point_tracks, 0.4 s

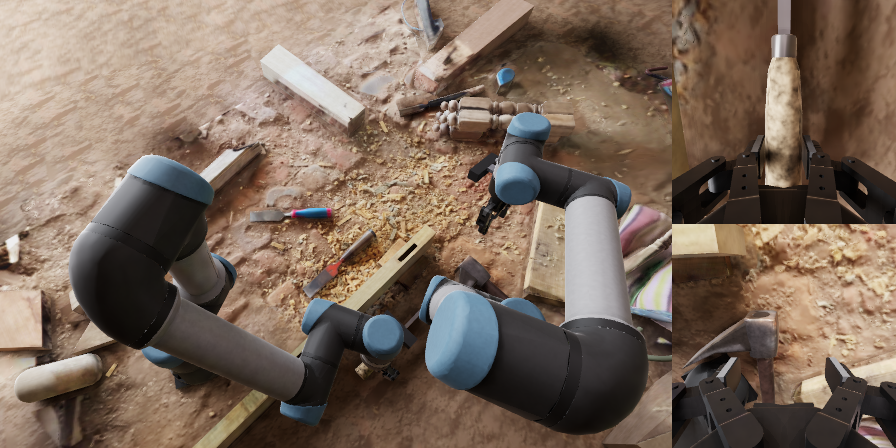R 402 -5 968, 5 66 75, 75 -52 41, 75. L 93 344 946, 1 48 88, 69 63 -36, 31. Camera 1053, -2 -48 -88
0: (505.8, 187.9, 0.878)
1: (481.4, 231.7, 0.949)
2: (502.7, 212.4, 0.988)
10: (376.9, 352.3, 0.840)
11: (380.5, 368.9, 0.936)
12: (365.7, 353.4, 0.955)

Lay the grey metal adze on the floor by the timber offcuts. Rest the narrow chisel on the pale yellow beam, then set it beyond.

0: (505.4, 187.2, 0.878)
1: (480.9, 231.1, 0.949)
2: (502.3, 211.8, 0.988)
10: (376.7, 358.1, 0.863)
11: (375.8, 369.1, 0.964)
12: (370.1, 363.1, 0.971)
